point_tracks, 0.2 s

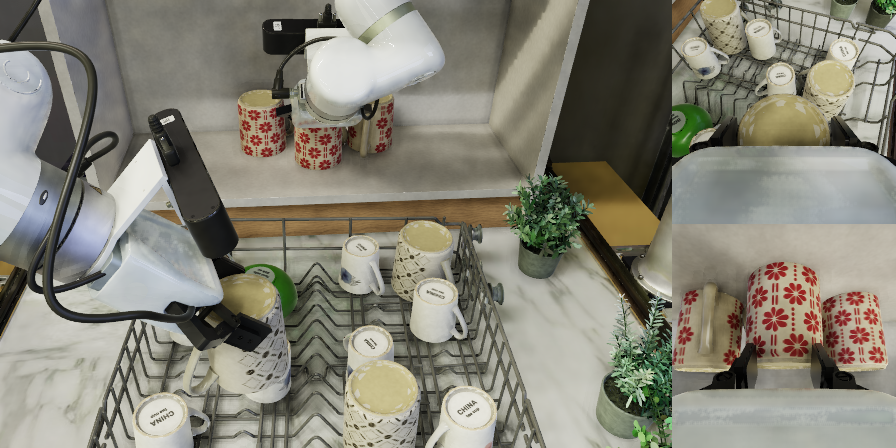R -25 -170 927, -12 0 99, -99 6 -12, 46. L -88 81 568, 64 42 65, 39 55 -74, 80. Camera 601, 1 -80 -59
0: (328.4, 102.7, 0.808)
1: (341.0, 117.3, 0.931)
2: (300.2, 118.9, 0.923)
10: (141.9, 261.2, 0.490)
11: (261.2, 342.8, 0.531)
12: (233.2, 275.5, 0.605)

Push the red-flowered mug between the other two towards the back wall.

0: (325.7, 100.6, 0.821)
1: (339.6, 114.4, 0.943)
2: (299.8, 116.0, 0.937)
10: (141.9, 261.2, 0.490)
11: (258.1, 335.4, 0.538)
12: (235.7, 281.4, 0.597)
